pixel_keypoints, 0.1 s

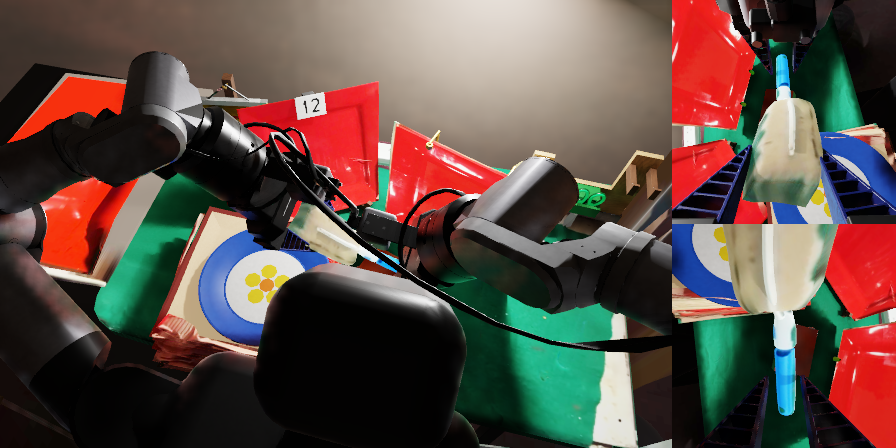R 94 60 747, -32 21 92, 32 -89 31, 34. L -21 5 718, 63 45 63, -35 89 -29, 64. Camera 843, 0 -56 -83

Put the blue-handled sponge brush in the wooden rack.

R601542507555584508566538506 L424442500479526508490485492
